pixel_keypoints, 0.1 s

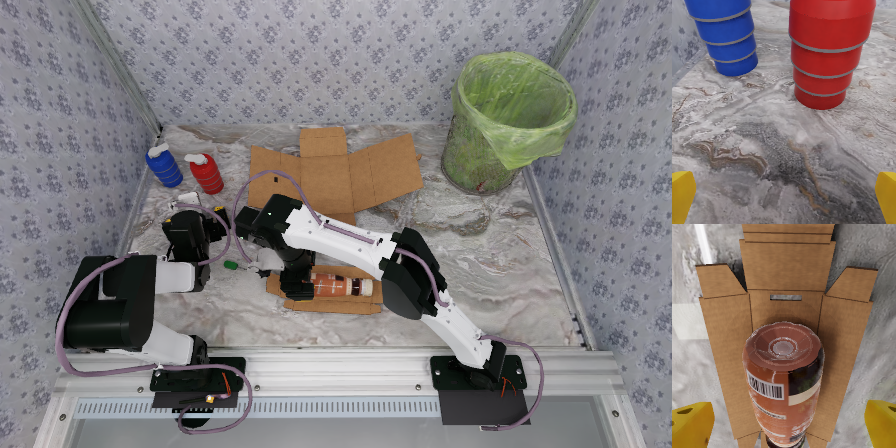R -67 115 818, 15 50 85, 5 -86 50, 78. L -355 -21 921, -29 -53 80, 95 -25 18, 93. Camera 853, -1 -50 -87

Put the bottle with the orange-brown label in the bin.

R458541505469608502474544506 L362528500
